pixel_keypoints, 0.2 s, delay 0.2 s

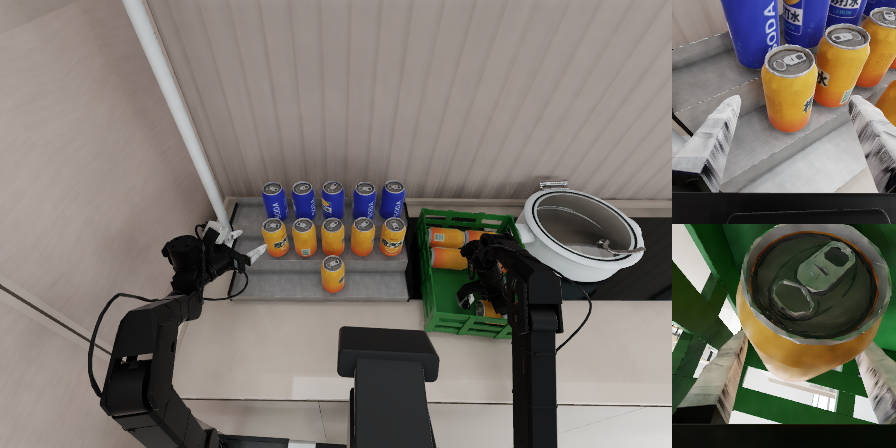R 465 241 841, 49 74 45, 8 -56 83, 78. L -222 42 780, 53 -46 71, 84 41 -37, 82. Camera 843, -1 -67 -75

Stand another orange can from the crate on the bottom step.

R653590511668643534662624482 L376563500429537500400512500
